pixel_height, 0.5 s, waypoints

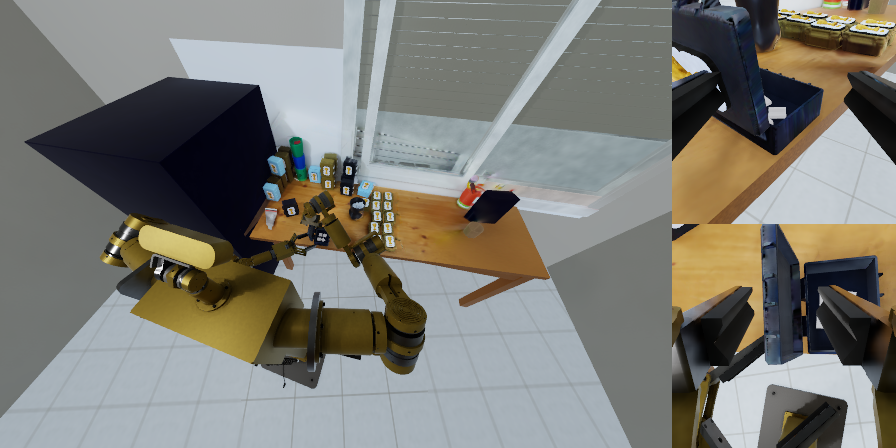R -135 876 636, -10 89 45, 98 18 -13, 45. L -136 945 581, 83 22 52, 53 0 -85, 80. Camera 1031, 0 80 59, 100 0 0

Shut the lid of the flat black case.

R310225158500500500502 L312240087500500500501
